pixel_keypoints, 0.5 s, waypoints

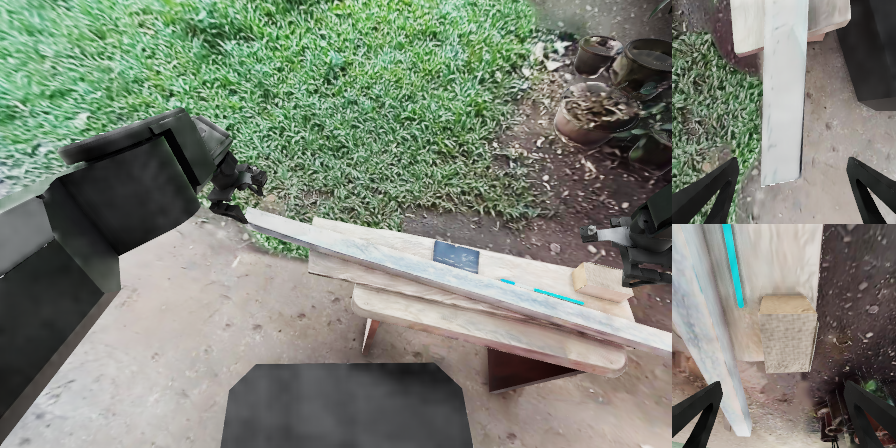R 603 82 627, 22 60 77, 29 -79 54, 94. L -205 -42 722, 38 59 71, -28 81 -52, 83. Base. Camera 701, 0 -51 -86

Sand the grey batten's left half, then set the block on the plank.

R820509506795595503780529501 L386423508408499509426454503 B500500500
